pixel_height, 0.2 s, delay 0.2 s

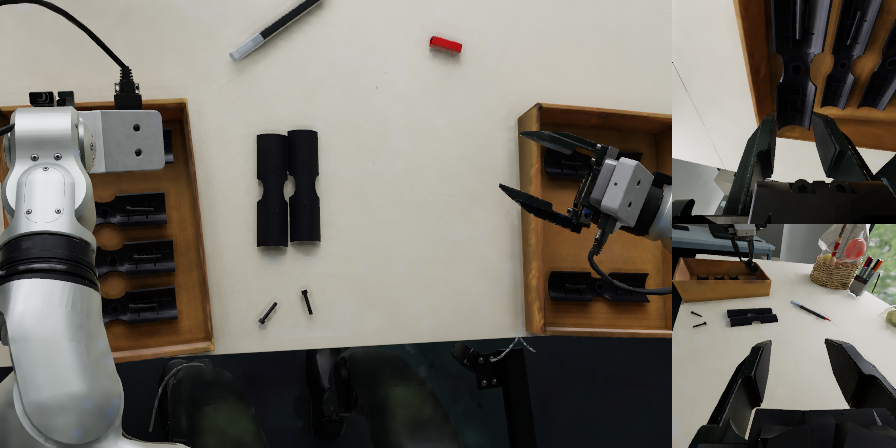R 338 724 164, -88 27 38, 33 -23 92, 50. L -90 764 164, -4 98 18, 10 18 -98, 32. Camera 847, 21 97 13, 98 -21 0

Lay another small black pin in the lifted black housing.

R527160125501501503501 L060152083500499499489
